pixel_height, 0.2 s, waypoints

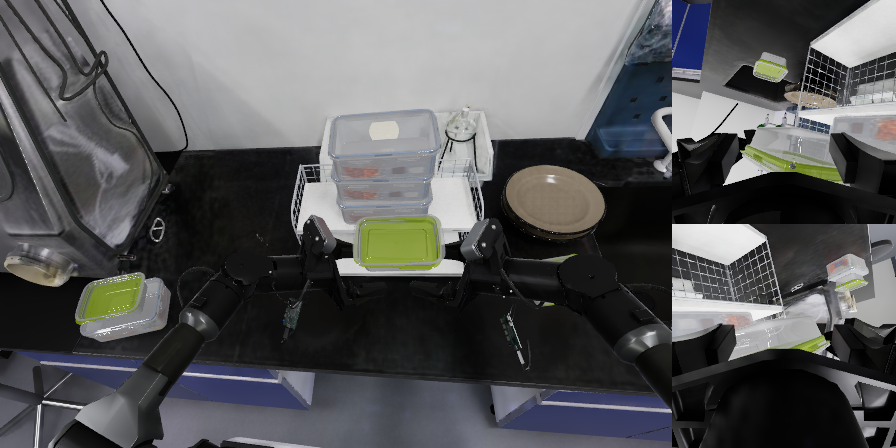R 93 541 304, -80 44 42, -55 -24 -80, 85. L -19 544 314, 85 46 25, -38 20 90, 86. Camera 813, -10 79 61, 99 13 0

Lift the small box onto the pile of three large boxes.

R431269270499501500501 L367269269499499499501
